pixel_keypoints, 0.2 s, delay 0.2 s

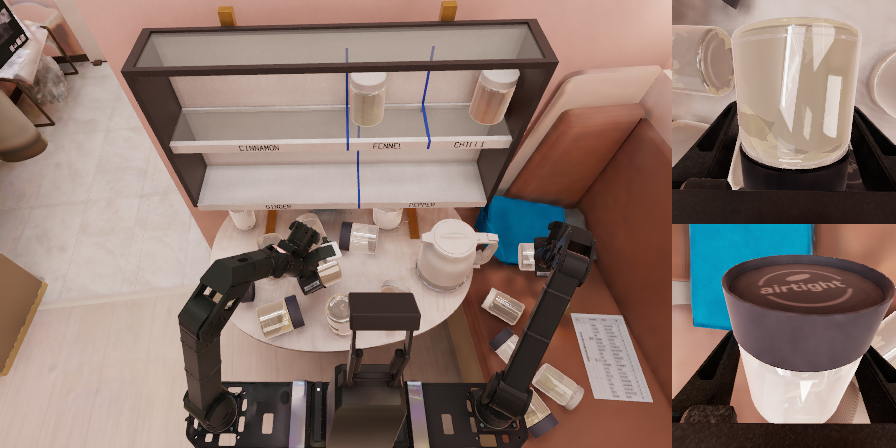R 627 102 1223, 30 6 95, -1 100 -6, 85. L -54 130 1045, 33 23 91, 39 85 -35, 85. Camera 1320, -3 -56 -82

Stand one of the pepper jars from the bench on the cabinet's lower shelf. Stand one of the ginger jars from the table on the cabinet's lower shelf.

R706541460698520460701551465 L461565500484590507476557493
